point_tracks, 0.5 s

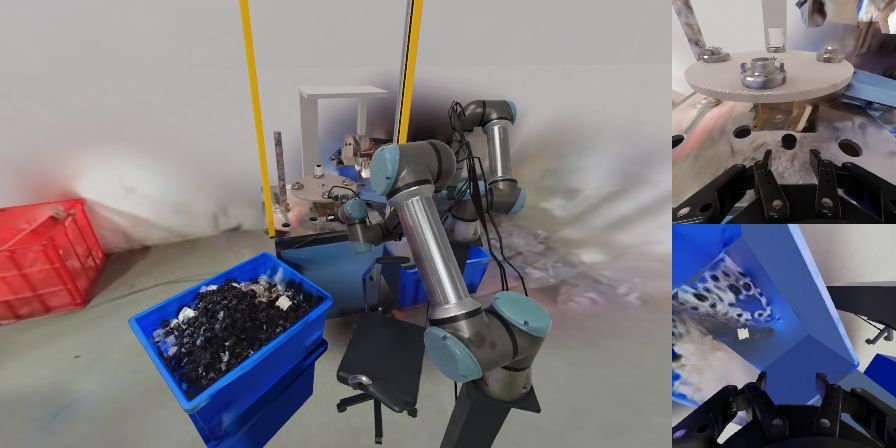R 602 35 1736, -46 82 35, -37 18 -91, 70. L 11 -24 1345, -19 10 98, 97 -12 20, 55. Camera 1325, 0 -86 -51
0: (453.3, 212.8, 1.695)
1: (441.3, 228.6, 1.778)
2: (440.5, 231.8, 1.695)
10: (344.3, 215.2, 1.228)
11: (346.5, 217.6, 1.353)
12: (330.2, 219.6, 1.338)

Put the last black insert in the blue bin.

0: (453.3, 212.8, 1.695)
1: (441.3, 228.6, 1.777)
2: (440.5, 231.7, 1.695)
10: (341.1, 212.7, 1.278)
11: (343.5, 215.3, 1.403)
12: (327.8, 217.2, 1.387)
